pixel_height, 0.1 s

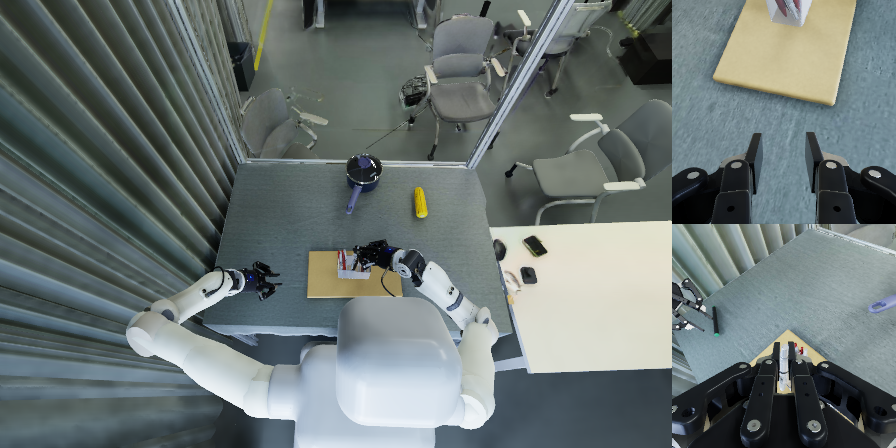R 56 975 418, -69 57 45, 65 21 73, 11. L -233 1114 361, 59 76 27, 28 12 -95, 33. Camera 1259, -1 88 47, 100 2 0

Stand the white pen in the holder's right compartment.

R366248284505500494489 L270280130499510509501
